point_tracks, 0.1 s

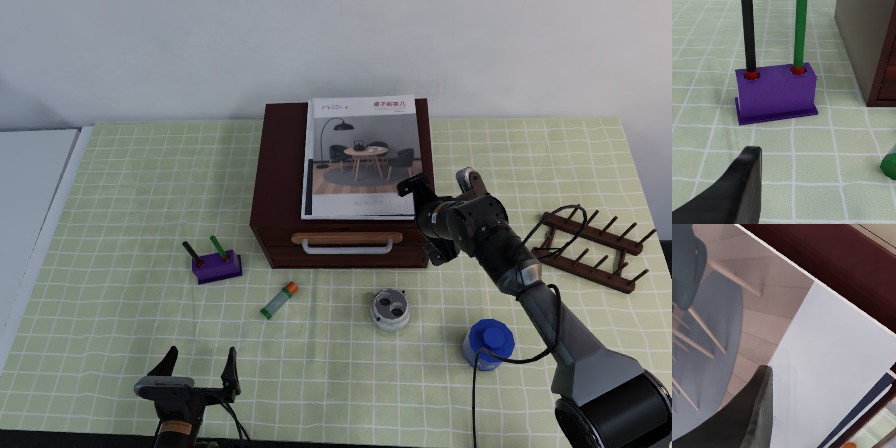R 144 -10 814, -18 -2 98, 43 90 10, 100. L -234 229 809, 6 -69 72, 100 -1 -9, 100. Camera 945, -8 -48 -88
0: (446.0, 219.4, 0.696)
1: (403.6, 187.8, 0.808)
2: (431.8, 248.6, 0.820)
10: (181.9, 423.5, 0.723)
11: (235.9, 355.5, 0.803)
12: (169.6, 354.1, 0.815)

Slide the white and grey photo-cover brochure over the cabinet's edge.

0: (442.2, 214.6, 0.700)
1: (401.6, 183.5, 0.813)
2: (428.3, 244.9, 0.824)
